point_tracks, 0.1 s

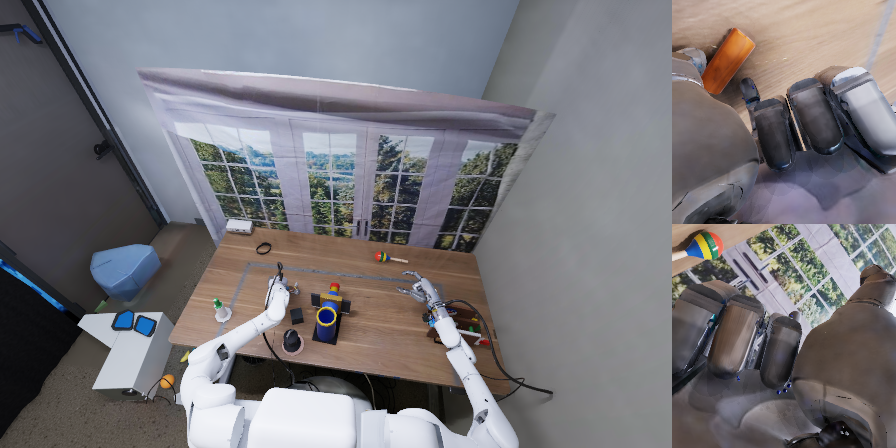R 280 251 1214, -87 -7 49, -42 65 -64, 70, tips -55 -128 228, -51 -213 228, -17 -148 123, 4 -150 118, 19 -160 112. L -268 352 1398, -27 74 62, -43 -67 61, 36, tips -70 137 225, -70 183 225, -34 144 124, -13 145 122, 3 152 113. Camera 1280, 4 -69 -72
0: (430.7, 288.0, 1.154)
1: (404.5, 274.8, 1.242)
2: (398.8, 291.3, 1.185)
3: (-0.055, -0.128, 0.228)
4: (-0.051, -0.213, 0.228)
5: (-0.017, -0.148, 0.123)
6: (0.004, -0.150, 0.118)
7: (0.019, -0.160, 0.112)
10: (285.3, 280.6, 1.324)
11: (279.7, 291.0, 1.415)
12: (283.3, 300.4, 1.381)
13: (-0.070, 0.137, 0.225)
14: (-0.070, 0.183, 0.225)
15: (-0.034, 0.144, 0.124)
16: (-0.013, 0.145, 0.122)
17: (0.003, 0.152, 0.113)

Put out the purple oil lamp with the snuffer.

0: (430.7, 288.1, 1.154)
1: (404.6, 274.6, 1.243)
2: (398.7, 291.5, 1.184)
3: (-0.055, -0.129, 0.228)
4: (-0.051, -0.212, 0.228)
10: (285.2, 281.9, 1.328)
11: (280.7, 295.3, 1.408)
12: (282.0, 298.6, 1.395)
13: (-0.065, 0.147, 0.221)
14: (-0.066, 0.174, 0.223)
